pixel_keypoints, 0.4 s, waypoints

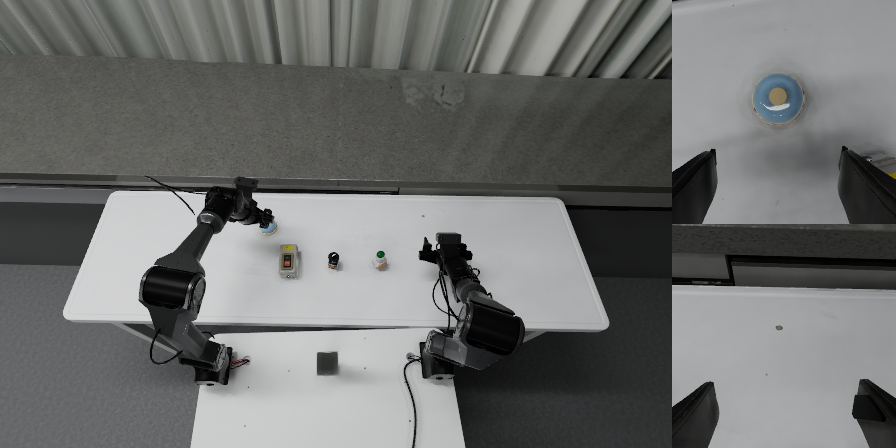R 304 50 1046, 0 -52 85, 100 0 0, 69. L -235 -16 1036, 7 16 98, 98 19 -10, 69. Camera 1029, 0 -51 -86

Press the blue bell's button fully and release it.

R612563501585525500618525500 L406483507436500506404492507
